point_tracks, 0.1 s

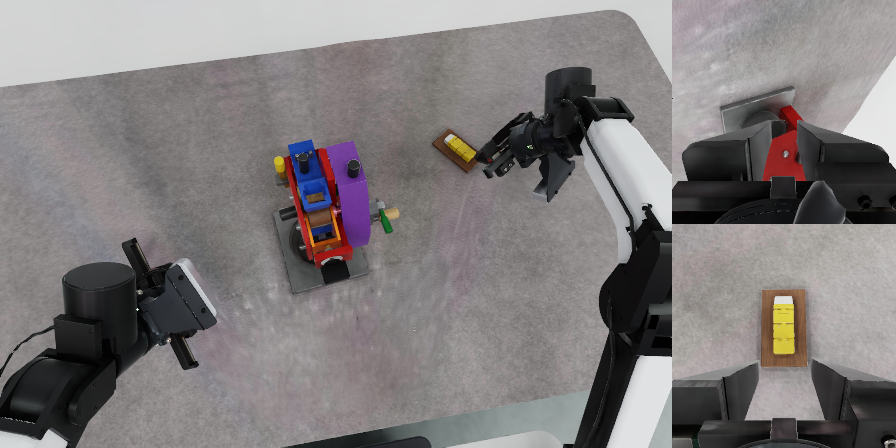R 275 -136 800, -35 0 94, 73 -63 27, 43. L -193 79 596, 22 -27 94, -36 -91 -18, 21. Camera 748, 0 -39 -92
0: (538.1, 137.5, 0.687)
1: (475.7, 159.8, 0.791)
2: (497.8, 139.6, 0.808)
10: (136.9, 325.3, 0.484)
11: (187.3, 268.6, 0.592)
12: (199.9, 295.3, 0.600)

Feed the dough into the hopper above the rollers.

0: (538.2, 137.4, 0.687)
1: (475.5, 160.0, 0.791)
2: (498.0, 139.5, 0.808)
10: (127.0, 327.0, 0.473)
11: (175.7, 268.9, 0.583)
12: (194.5, 295.2, 0.589)
